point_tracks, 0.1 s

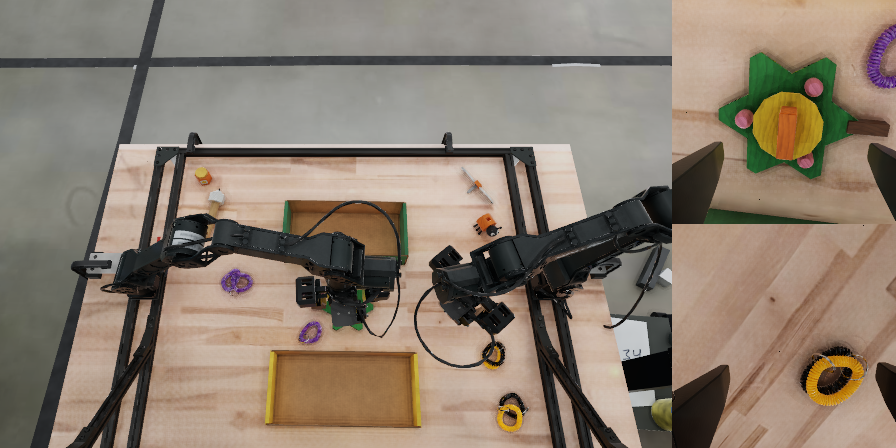R 259 158 968, -13 40 91, -62 -75 24, 80. L 18 163 986, 7 47 88, -99 10 3, 79. Camera 1047, -1 -41 -91
0: (481.2, 282.1, 0.859)
1: (473.8, 316.7, 0.956)
2: (441.7, 280.0, 0.980)
10: (340.8, 279.3, 0.880)
11: (321.7, 301.2, 0.987)
12: (367.1, 297.0, 0.984)

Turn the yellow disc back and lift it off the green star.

0: (478.8, 282.1, 0.860)
1: (472.0, 316.7, 0.957)
2: (439.3, 280.2, 0.981)
10: (332.6, 274.6, 0.884)
11: (318.7, 303.4, 0.987)
12: (363.8, 293.0, 0.983)
